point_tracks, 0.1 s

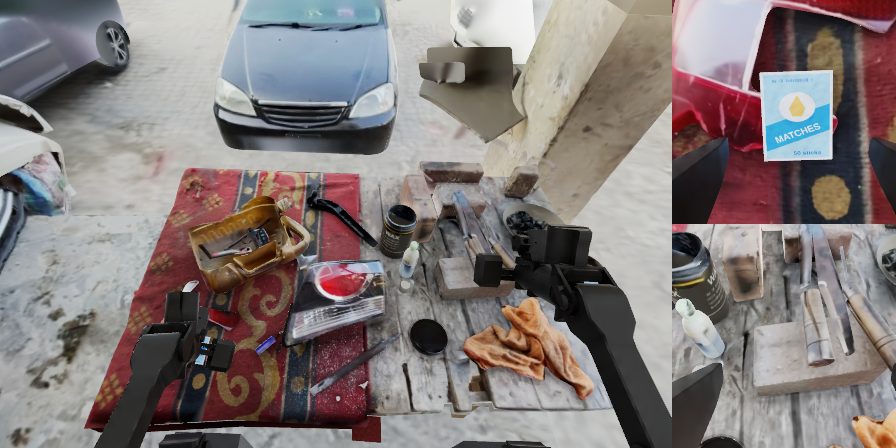R 360 83 719, 0 -13 99, 100 5 1, 86. L -324 282 769, -25 32 92, 95 25 17, 70. Camera 851, 3 -66 -75
0: (540.8, 280.0, 0.600)
1: (481.8, 262.2, 0.718)
2: (531.8, 264.9, 0.719)
10: (183.4, 350.2, 0.659)
11: (212.4, 352.7, 0.776)
12: (171.4, 345.3, 0.761)

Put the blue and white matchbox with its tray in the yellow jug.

0: (540.8, 280.0, 0.600)
1: (481.8, 262.2, 0.719)
2: (531.8, 264.9, 0.719)
10: (184.0, 352.7, 0.659)
11: (212.4, 354.6, 0.776)
12: (171.6, 347.2, 0.761)
